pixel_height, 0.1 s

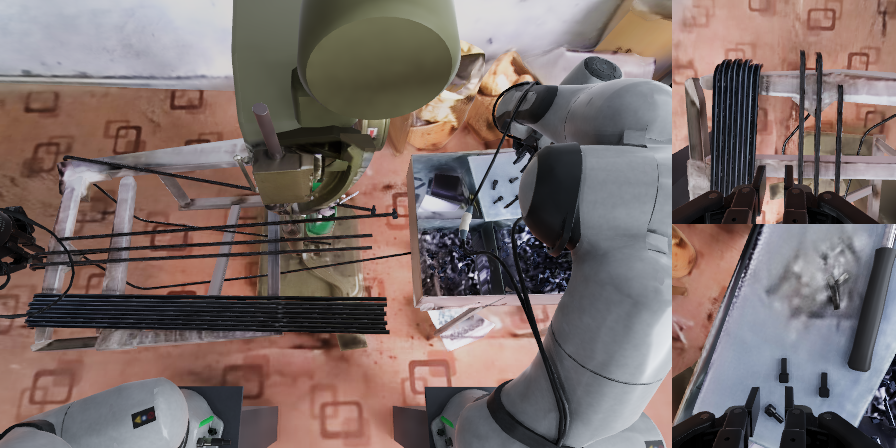R 472 935 548, 1 100 3, 48 2 -87, 25. L -588 786 259, 1 100 0, -6 0 100, 19. Camera 1130, 0 92 38, 100 0 0

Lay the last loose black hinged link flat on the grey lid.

R522173244496498501499 L036254344500500500499
